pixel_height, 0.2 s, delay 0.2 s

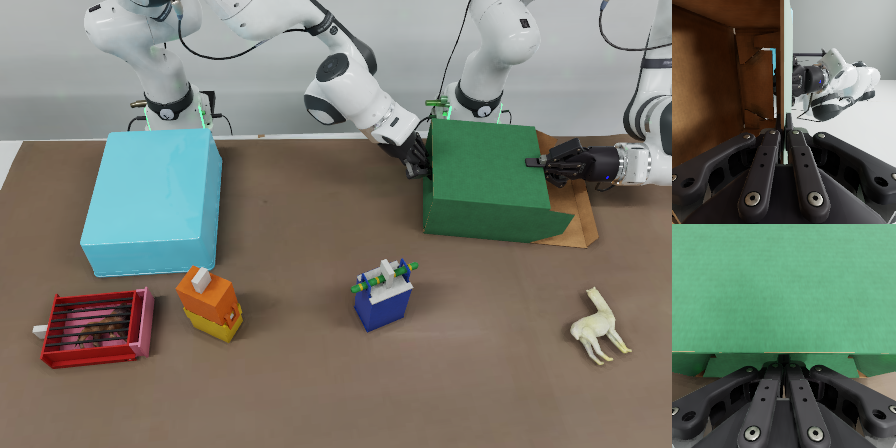R 228 824 738, 67 74 -8, -10 -2 -99, 1. L 425 766 721, -99 8 7, -8 -100 0, 5. Camera 889, 2 81 59, 100 -2 0

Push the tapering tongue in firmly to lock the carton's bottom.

R428171075502501499499 L528165119500500497495
